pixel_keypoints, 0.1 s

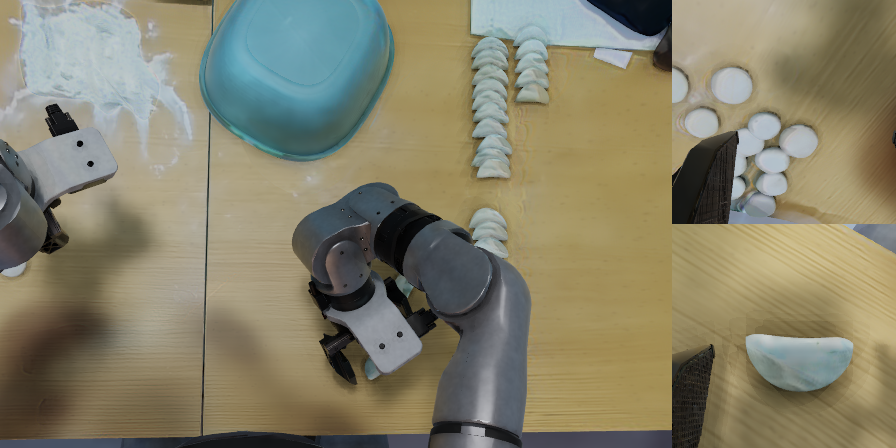R 49 143 822, 30 72 63, -83 52 -19, 67. L -279 -9 742, -9 18 98, 51 85 -11, 56. Camera 865, 10 -17 -98

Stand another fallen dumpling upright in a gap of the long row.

R517598520581672520512739520 L172445500233540500194434500
